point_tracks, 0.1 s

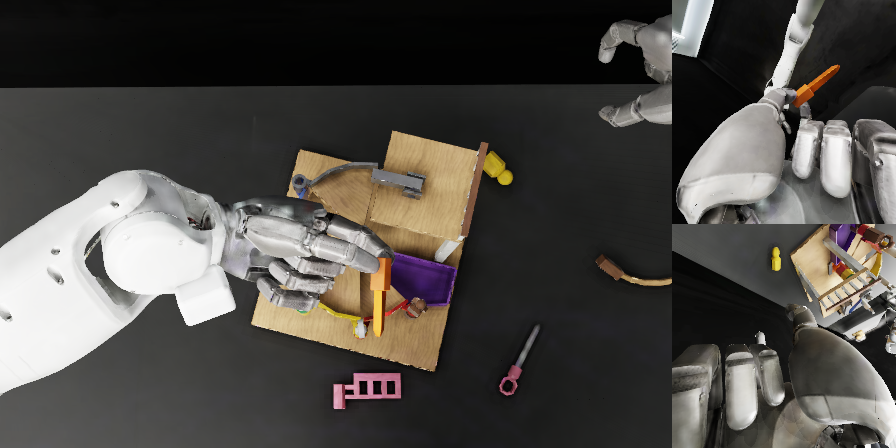R 308 -153 828, -26 17 95, -8 98 -20, 53, tips -55 -63 199, -52 -127 199, -26 -77 96, -8 -80 90, 10 -86 79. L 38 37 685, 84 35 -42, 41 10 91, 14, tips -44 84 191, -43 105 191, -25 79 99, -6 81 93, 14 87 84. Camera 1030, 0 -20 -98
0: (691.0, 42.2, 0.714)
1: (614.3, 55.0, 0.835)
2: (614.0, 117.4, 0.820)
3: (-0.055, -0.063, 0.199)
4: (-0.052, -0.127, 0.199)
5: (-0.026, -0.077, 0.096)
6: (-0.008, -0.080, 0.090)
7: (0.010, -0.086, 0.079)
10: (272.9, 218.8, 0.735)
11: (384.3, 265.8, 0.700)
12: (371.2, 263.8, 0.669)
13: (-0.044, 0.084, 0.191)
14: (-0.043, 0.105, 0.191)
15: (-0.025, 0.079, 0.099)
16: (-0.006, 0.081, 0.093)
17: (0.014, 0.087, 0.084)

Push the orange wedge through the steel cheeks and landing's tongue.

0: (691.2, 42.0, 0.714)
1: (614.3, 54.4, 0.835)
2: (614.1, 117.8, 0.820)
3: (-0.055, -0.064, 0.199)
10: (327.6, 205.1, 0.743)
11: (437.8, 252.9, 0.703)
12: (432.8, 249.4, 0.685)
